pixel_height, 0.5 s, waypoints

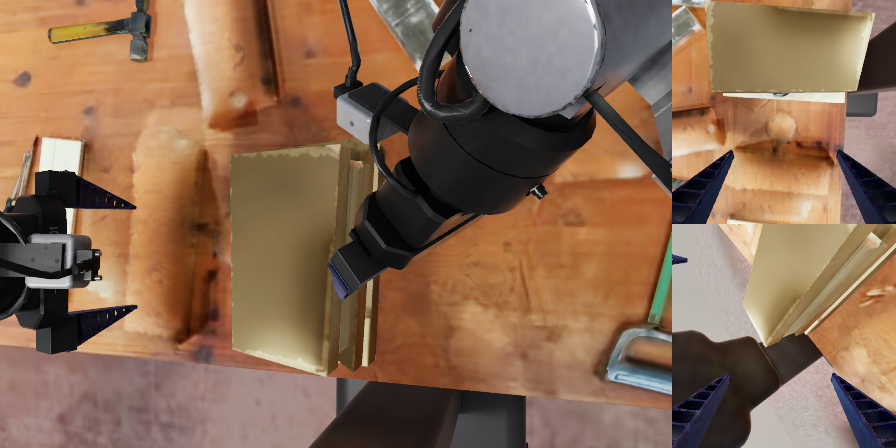R -105 485 -31, -56 71 -43, 58 71 41, 103. L -380 483 -31, 35 94 0, 2 0 -100, 103. Camera 804, -30 95 1, 95 30 0

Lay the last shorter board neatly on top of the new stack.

done
